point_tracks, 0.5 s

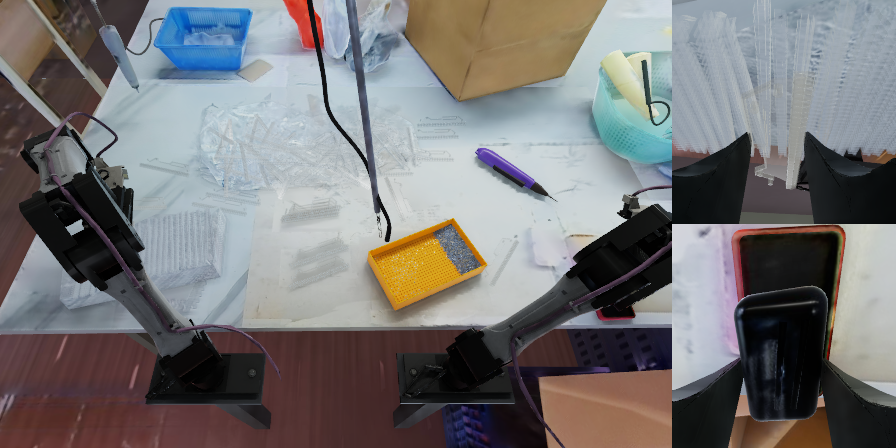R 622 117 854, -3 24 97, 100 -1 3, 56. L -467 36 842, 1 56 83, 98 -19 12, 39. Camera 838, 0 -54 -84
0: (664.5, 270.0, 0.738)
1: (601.2, 277.2, 0.853)
2: (635.0, 276.8, 0.855)
10: (92.0, 207.7, 0.743)
11: (135.4, 237.8, 0.846)
12: (107.0, 243.1, 0.839)

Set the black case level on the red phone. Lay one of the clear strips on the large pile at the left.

0: (660.4, 274.0, 0.756)
1: (607.8, 280.1, 0.872)
2: (623.3, 279.9, 0.873)
10: (92.5, 212.9, 0.760)
11: (125.7, 243.5, 0.861)
12: (116.3, 245.6, 0.858)
